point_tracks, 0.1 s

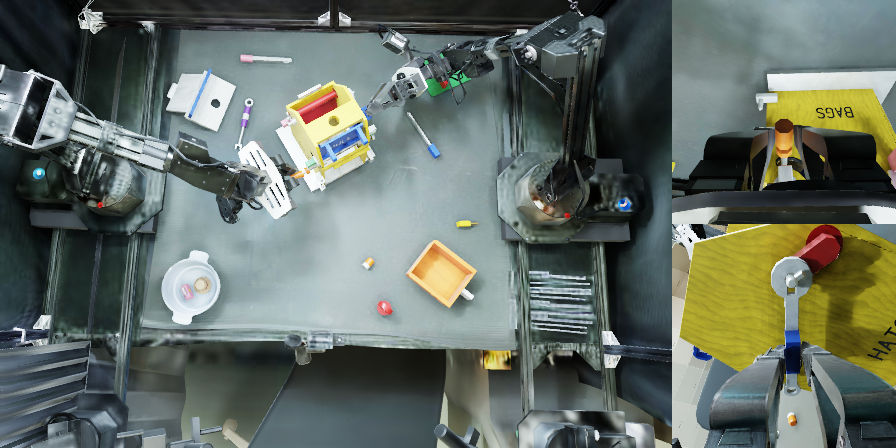R 68 -235 995, -85 52 -11, -22 -16 96, 9. L -83 -98 985, 40 -10 91, -50 -86 12, 14. Camera 1064, 1 -19 -98
0: (416.7, 82.6, 1.008)
1: (370.9, 110.4, 0.981)
2: (366.9, 111.3, 1.009)
10: (264.0, 177.5, 0.876)
11: (291.5, 169.6, 0.987)
12: (299.6, 183.5, 0.983)

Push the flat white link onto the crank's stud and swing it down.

0: (416.7, 82.6, 1.008)
1: (370.3, 110.6, 0.986)
2: (367.5, 111.2, 1.005)
10: (267.2, 176.2, 0.874)
11: (296.5, 171.1, 0.984)
12: (301.3, 179.3, 0.981)
